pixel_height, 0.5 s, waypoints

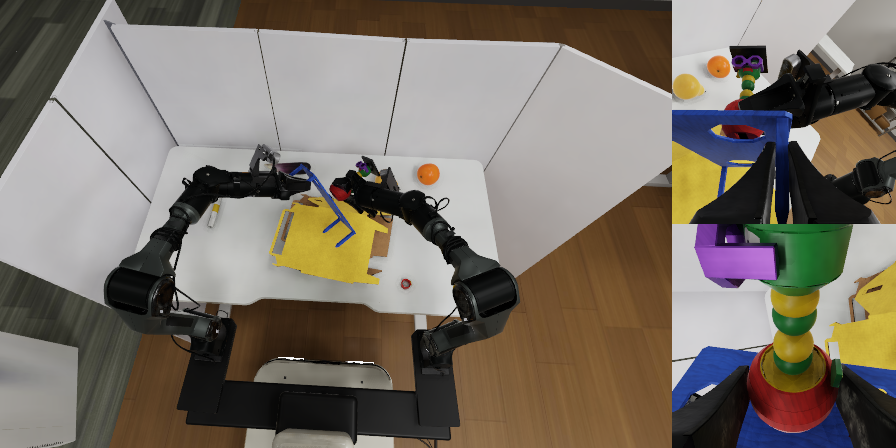R 22 792 508, -73 47 51, 42 88 -22, 58. L -71 704 467, 91 34 22, 39 -57 -73, 8. Camera 1067, 1 89 46, 100 -1 0

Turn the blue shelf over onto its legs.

R340192273500500499489 L305184363500500500492
